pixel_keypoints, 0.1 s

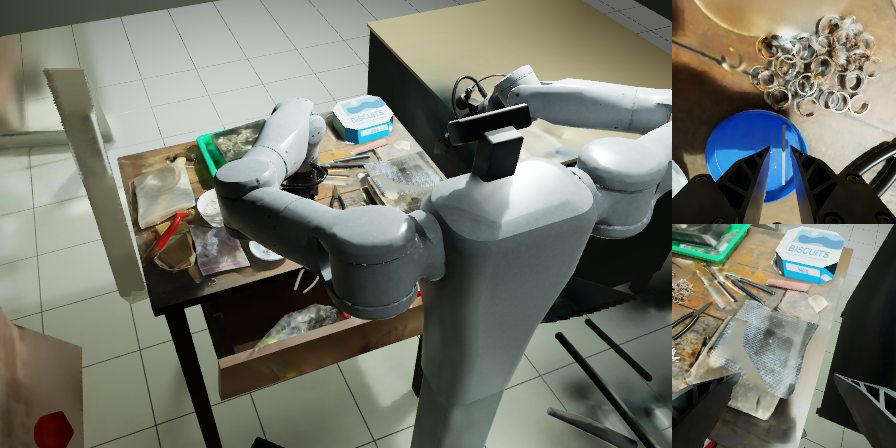R 257 -183 1394, -41 26 87, 74 -46 49, 78. L -72 -23 1422, 0 72 69, 71 -48 51, 16. Camera 984, 0 -72 -69

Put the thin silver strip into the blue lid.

R644349500597395499626367501 L467425500472483497466489503
